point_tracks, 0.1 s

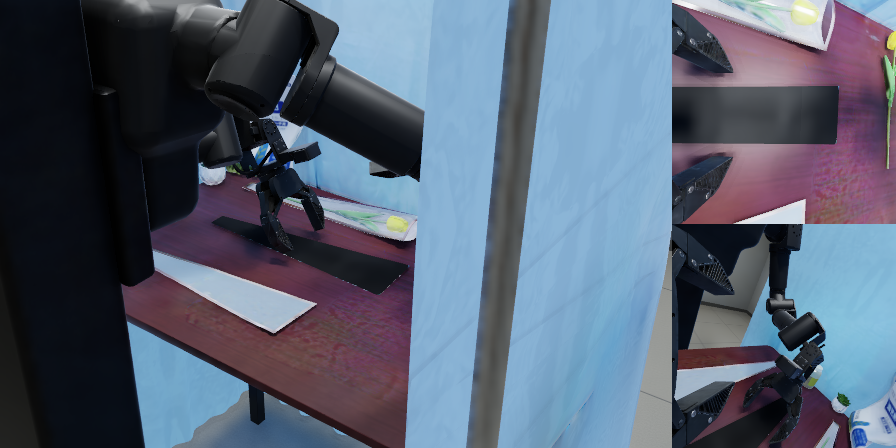R 27 -123 1451, -94 14 30, 33 53 79, 108. L -56 45 1658, 42 89 16, -55 39 -74, 104. Camera 831, 0 -88 -47
0: (418.7, 141.3, 1.415)
1: (339.5, 130.4, 1.401)
2: (362.5, 174.2, 1.501)
10: (281.4, 192.2, 1.639)
11: (289.1, 259.7, 1.612)
12: (325.2, 234.1, 1.703)

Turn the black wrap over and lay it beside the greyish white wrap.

10: (281.9, 192.6, 1.637)
11: (289.3, 260.2, 1.611)
12: (325.6, 234.7, 1.701)
